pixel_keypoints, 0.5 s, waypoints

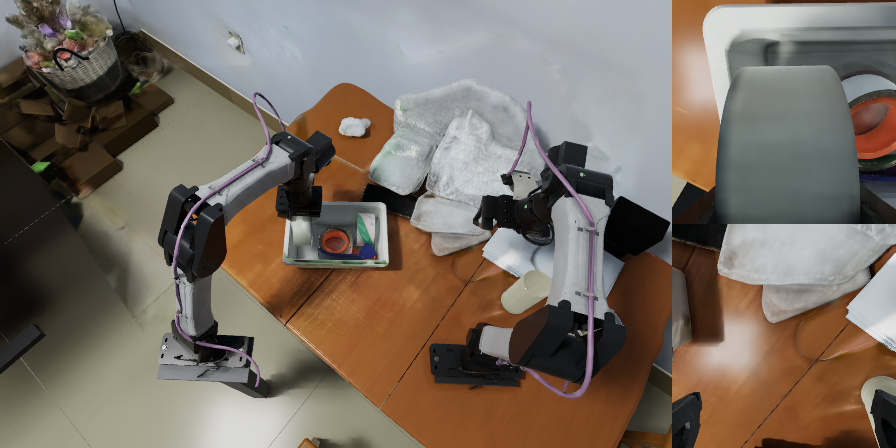R 344 -1 828, -20 21 96, 97 14 17, 89. L -83 -17 949, 0 49 87, 100 2 -1, 45. Camera 959, 0 -48 -88

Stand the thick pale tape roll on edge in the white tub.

R699479500637494500683505500 L464467555472504550465503550
